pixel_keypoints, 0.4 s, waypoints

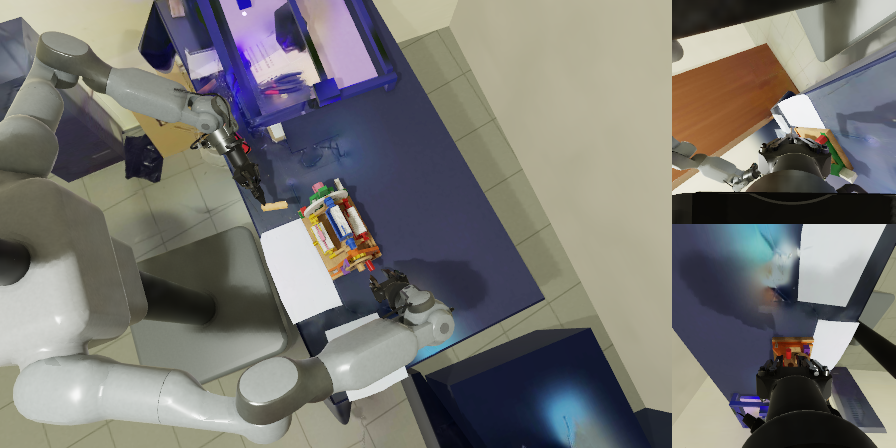R 110 134 1185, -24 -21 95, -89 45 -12, 33. L -205 -59 1269, 46 86 21, 30 -37 88, 1. Camera 1344, 0 -25 -97

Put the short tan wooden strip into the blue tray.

R557599500551567500531583500 L427420452448473473445476482
